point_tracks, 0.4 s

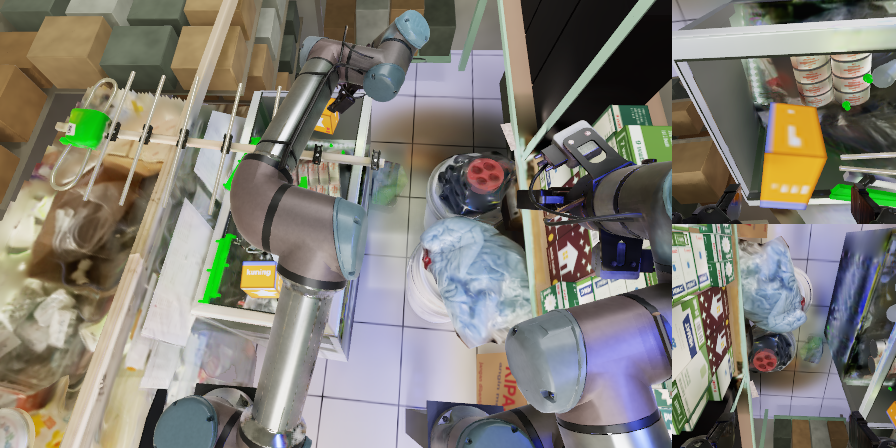R 335 -37 610, 10 -7 99, -100 -2 10, 88. L -7 -341 1079, -55 20 81, -22 90 -37, 87. Camera 984, -6 -39 -92
0: (602.0, 200.6, 0.490)
1: (595.4, 199.6, 0.604)
2: (520.8, 198.8, 0.615)
10: (360.2, 74.4, 0.982)
11: (328.8, 112.7, 1.060)
12: (337.6, 81.4, 1.099)

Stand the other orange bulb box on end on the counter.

10: (356.3, 84.4, 1.014)
11: (324.8, 119.7, 1.091)
12: (334.6, 88.9, 1.130)
